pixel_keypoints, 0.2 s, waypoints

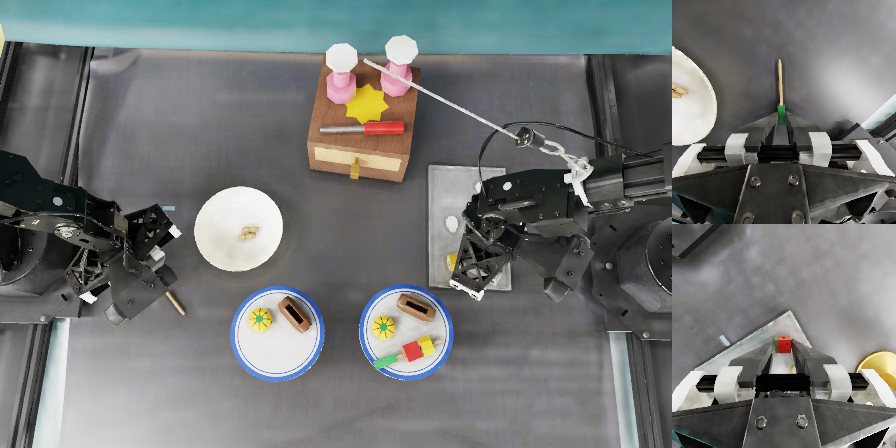R 230 61 782, 22 41 88, -55 80 -24, 22. L -281 74 786, 11 41 90, -76 62 -19, 10. Camera 787, -1 -29 -96

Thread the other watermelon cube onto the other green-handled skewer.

R658504470660540473648570474 L271522470308575475319562473
